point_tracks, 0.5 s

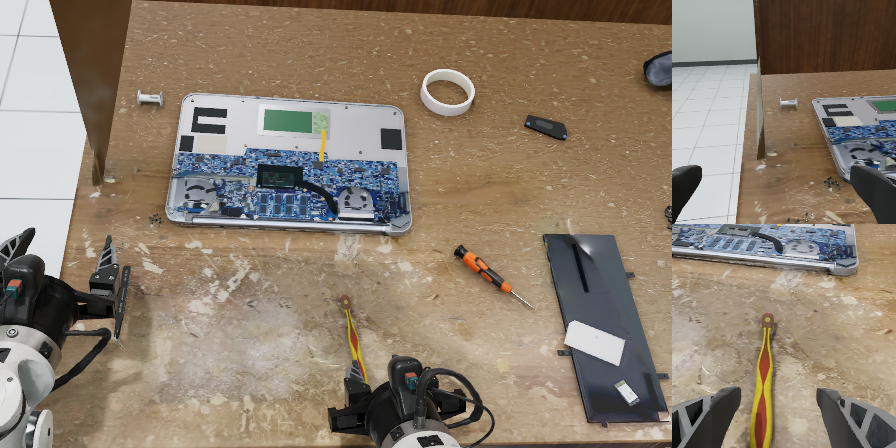R 47 172 852, -20 -35 91, 98 -10 18, 47. L -305 23 828, 3 -64 76, 99 12 6, 82. Camera 850, 10 -55 -83
0: (405.8, 433.6, 0.742)
1: (348.4, 374.8, 0.846)
2: (403.5, 366.8, 0.858)
10: (30.7, 322.9, 0.736)
11: (113.4, 249.3, 0.831)
12: (22.2, 238.5, 0.825)

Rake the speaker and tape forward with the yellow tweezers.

0: (399.3, 448.6, 0.738)
1: (342.8, 392.0, 0.844)
2: (397.3, 384.0, 0.856)
